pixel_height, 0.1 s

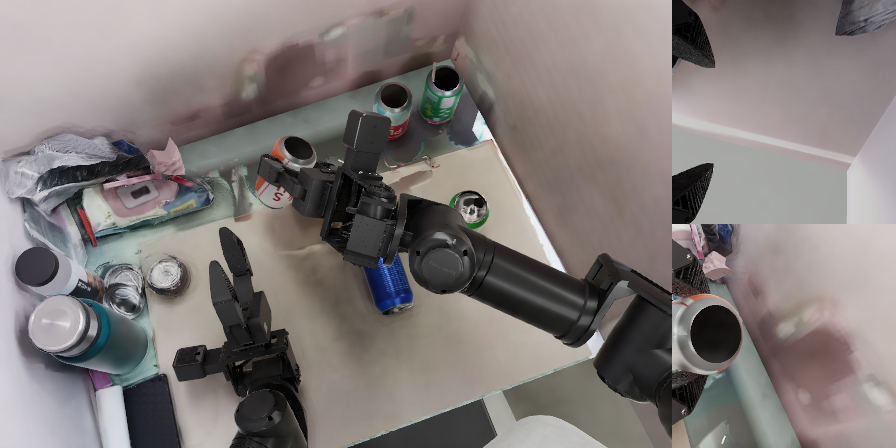R -76 860 384, -45 63 63, 86 50 12, 62. L -162 794 238, -25 -69 68, 4 -71 -70, 92. Camera 1023, 0 95 31, 100 0 0

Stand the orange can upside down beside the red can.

R323149127521511465482 L216239229500500500501
